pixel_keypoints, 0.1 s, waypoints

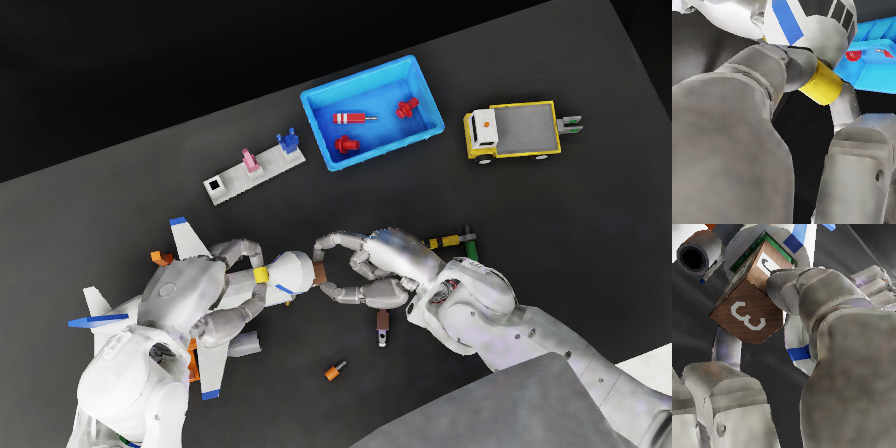R -18 71 915, -92 28 29, 21 95 -23, 27, tips -42 -82 195, -40 -118 196, -19 -80 96, 0 -82 92, 20 -87 81. L -96 68 818, 62 -3 79, -29 -94 20, 14, tips -39 89 192, -39 113 195, -17 78 100, 1 80 93, 21 83 84. Camera 998, 0 -20 -98

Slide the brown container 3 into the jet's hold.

R559544499479566496482587503i500500500l500500500 L352593499423563499429595500t499499501i500500500m500500500
